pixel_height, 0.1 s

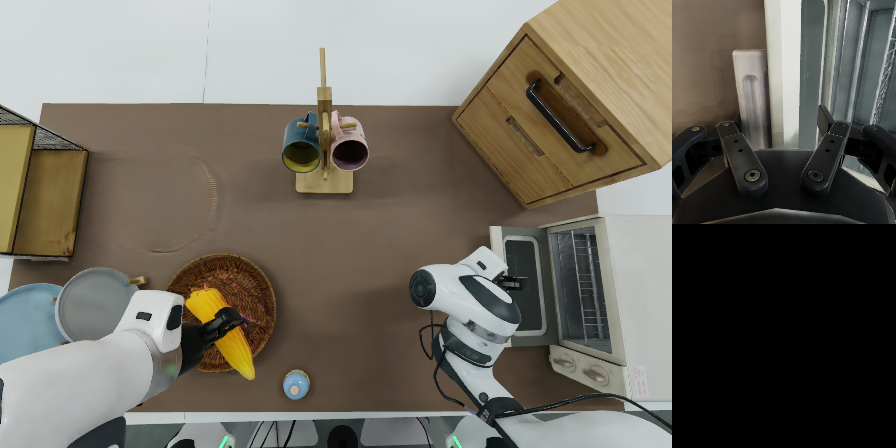R 440 721 -30, 82 58 1, 58 -81 -3, 68. L -202 563 -112, 21 98 2, 76 -17 63, 48. Camera 758, 1 99 16, 100 -1 0

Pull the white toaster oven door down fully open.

R496286047497500499499 L239332208504524481459
